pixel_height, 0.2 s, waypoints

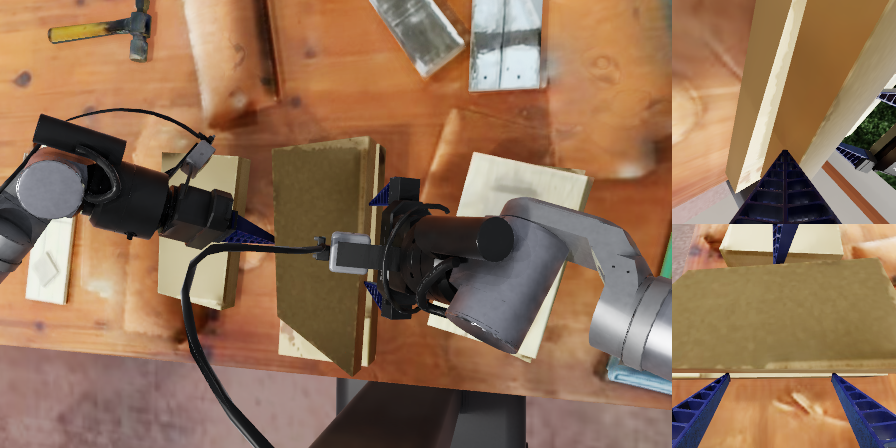R -172 708 -21, -68 73 4, 7 0 100, 103. L -318 707 -15, 68 71 -21, 73 -62 29, 0. Camera 804, -30 95 1, 95 30 0

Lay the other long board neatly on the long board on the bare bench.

R362244091502499505499 L283238090500499497500
